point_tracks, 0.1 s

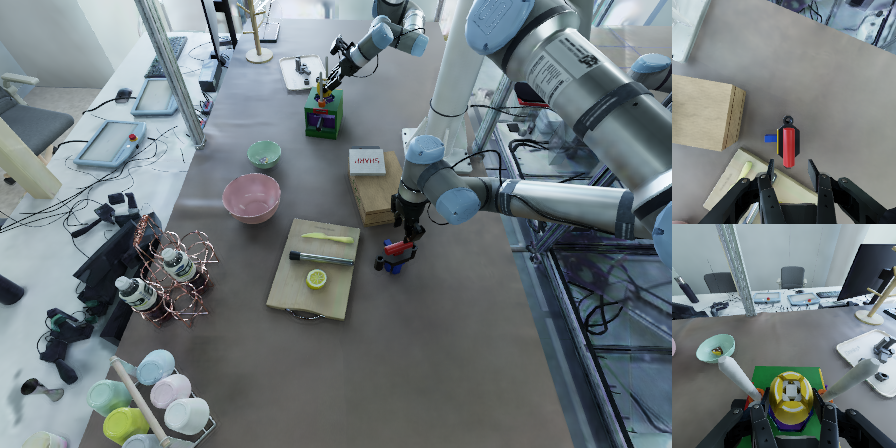R -43 -562 1405, -69 33 65, 17 -80 58, 63. L 188 23 975, 0 58 81, 37 76 -54, 55. Camera 1000, 1 -59 -81
0: (346.2, 67.6, 1.327)
1: (323.5, 91.8, 1.381)
2: (327.2, 80.3, 1.429)
10: (409.9, 205.7, 0.878)
11: (408.8, 242.7, 0.955)
12: (396.3, 222.3, 0.995)

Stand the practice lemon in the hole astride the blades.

0: (345.5, 67.5, 1.328)
1: (323.7, 88.8, 1.393)
2: (325.7, 82.8, 1.418)
10: (410.0, 205.6, 0.878)
11: (408.7, 242.7, 0.955)
12: (396.3, 222.3, 0.995)
